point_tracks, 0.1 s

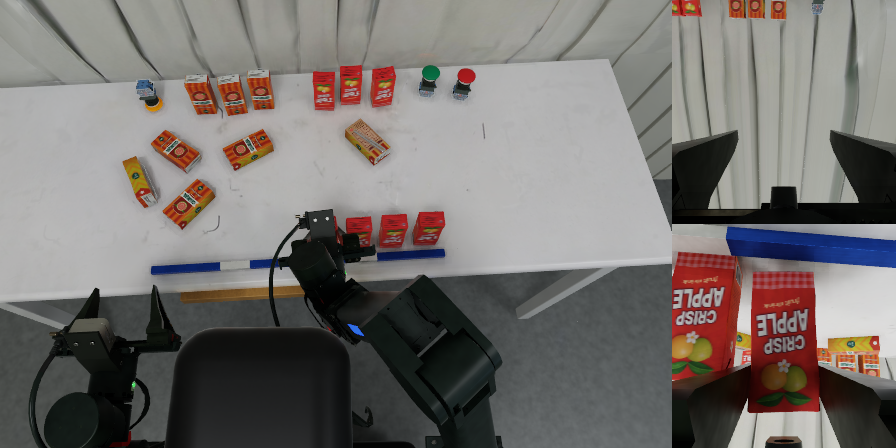R -21 17 902, -6 -55 83, -99 12 0, 46. L -307 104 690, -4 -91 41, -100 6 2, 84. Camera 927, 0 -39 -92
0: (328.2, 273.0, 0.803)
1: (342.2, 230.8, 0.902)
2: (307.9, 235.0, 0.903)
10: (113.1, 381.5, 0.640)
11: (90.4, 297.2, 0.691)
12: (160.9, 293.5, 0.689)

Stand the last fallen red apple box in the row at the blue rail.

0: (328.4, 273.2, 0.803)
1: (338.7, 228.6, 0.898)
2: (313.0, 230.2, 0.897)
10: (113.2, 381.5, 0.640)
11: (90.5, 297.2, 0.691)
12: (161.0, 293.5, 0.689)
